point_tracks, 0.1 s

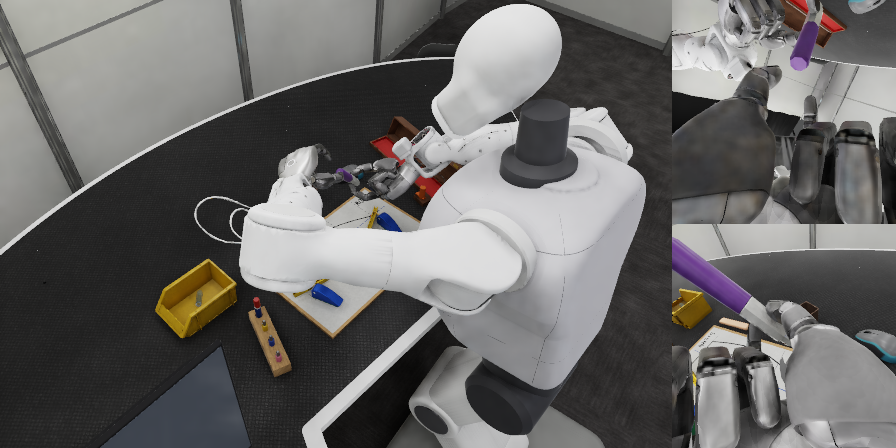R 42 -116 1388, -99 -15 2, 15 -98 11, 18, tips -49 -83 194, -48 -110 195, -28 -79 95, -8 -80 88, 11 -87 81. L -7 -135 1273, 53 2 85, -52 -78 35, 39, tips -51 75 192, -50 124 192, -26 85 90, -5 87 85, 13 92 75. Camera 1111, 0 -69 -73
0: (397.8, 186.0, 1.385)
1: (351.2, 186.5, 1.386)
2: (353.3, 172.3, 1.390)
3: (-0.049, -0.083, 0.194)
4: (-0.048, -0.110, 0.195)
5: (-0.028, -0.079, 0.095)
6: (-0.008, -0.080, 0.088)
7: (0.011, -0.087, 0.081)
10: (304.2, 161.6, 1.171)
11: (326.8, 158.8, 1.283)
12: (339.6, 177.0, 1.263)
13: (-0.051, 0.075, 0.192)
14: (-0.050, 0.124, 0.192)
15: (-0.026, 0.085, 0.090)
16: (-0.005, 0.087, 0.085)
17: (0.013, 0.092, 0.075)

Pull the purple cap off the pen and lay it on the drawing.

0: (397.5, 186.0, 1.382)
1: (351.3, 183.0, 1.387)
2: (352.4, 175.6, 1.389)
3: (-0.050, -0.083, 0.194)
10: (305.6, 162.7, 1.178)
11: (327.6, 159.3, 1.291)
12: (341.0, 178.4, 1.270)
13: (-0.051, 0.076, 0.192)
